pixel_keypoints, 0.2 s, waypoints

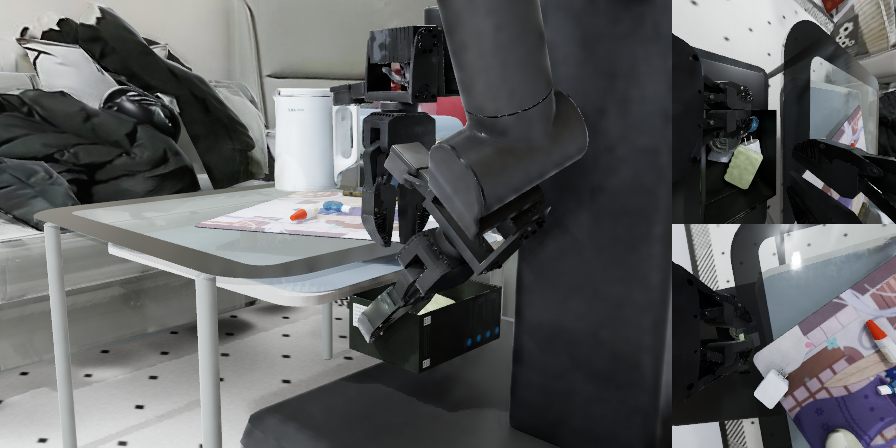R 79 16 894, -2 98 21, 83 -11 55, 22. L 53 126 823, -46 64 61, 72 -13 68, 2. Camera 198, 0 -98 -18

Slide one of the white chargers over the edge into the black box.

R563364506546500505568497502 L596565500547650498538655502
